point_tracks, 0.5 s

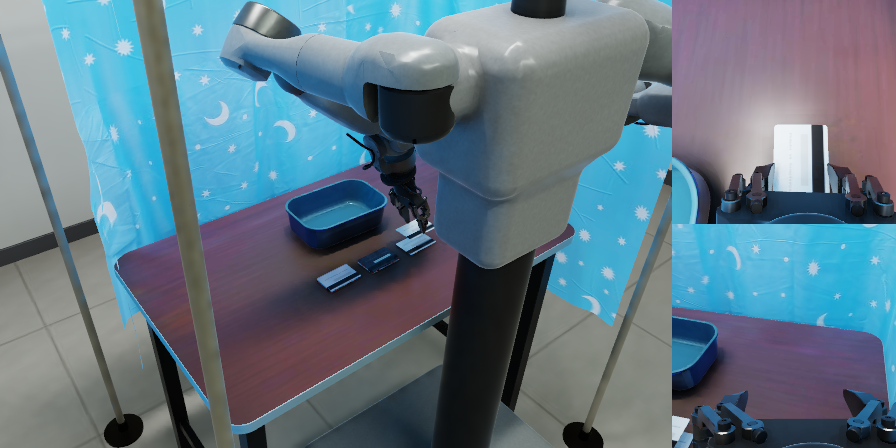R 380 -203 1424, -63 18 75, 63 -44 64, 89. L 190 3 1417, 28 65 71, 62 45 -65, 53. Camera 865, 0 -82 -57
0: (539.1, 123.5, 1.333)
1: (483.8, 147.3, 1.389)
2: (504.9, 131.2, 1.459)
10: (405.9, 190.8, 1.331)
11: (426.6, 232.4, 1.393)
12: (404.9, 218.6, 1.440)

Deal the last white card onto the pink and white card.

10: (406.3, 204.7, 1.350)
11: (425.3, 244.5, 1.414)
12: (405.9, 232.0, 1.456)
